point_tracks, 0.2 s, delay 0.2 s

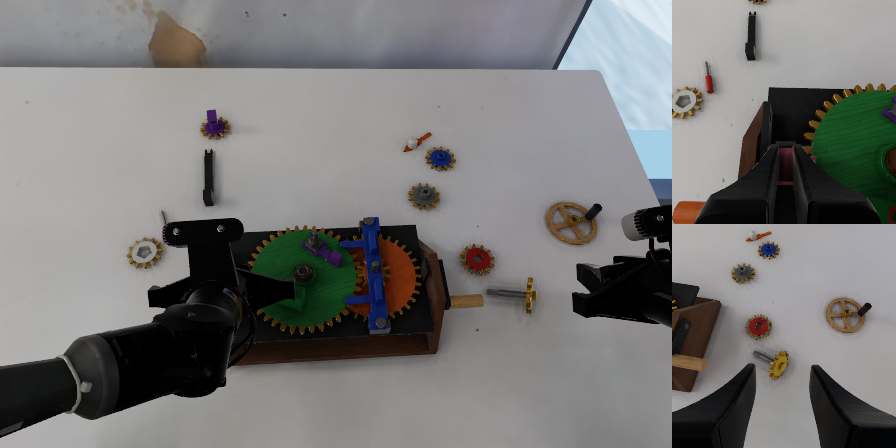R 304 52 545, -16 -16 97, 98 -17 13, 39. L -135 65 624, -8 -18 98, 100 -5 7, 10. Camera 683, 2 -52 -85
0: (700.1, 303.9, 0.428)
1: (581.3, 274.7, 0.541)
2: (628.5, 265.1, 0.549)
10: (216.1, 306.5, 0.506)
11: (243.3, 273.6, 0.625)
12: (220.1, 274.9, 0.623)

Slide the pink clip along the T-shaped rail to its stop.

0: (700.1, 304.0, 0.428)
1: (581.1, 274.9, 0.541)
2: (628.6, 265.2, 0.549)
10: (217.1, 299.4, 0.510)
11: (240.2, 268.2, 0.629)
12: (224.6, 269.1, 0.627)
